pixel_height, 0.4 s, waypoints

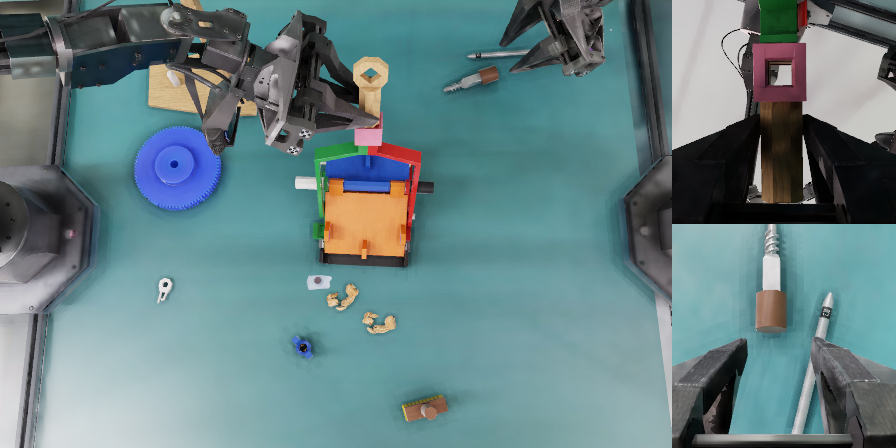R 212 745 410, -60 78 -17, -30 -1 95, 35. L 5 574 255, 86 46 -20, 5 31 95, 21. Camera 792, -4 97 22, 100 5 0

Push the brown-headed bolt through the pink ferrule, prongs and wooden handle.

R501066027498501500501 L366109219500500500479
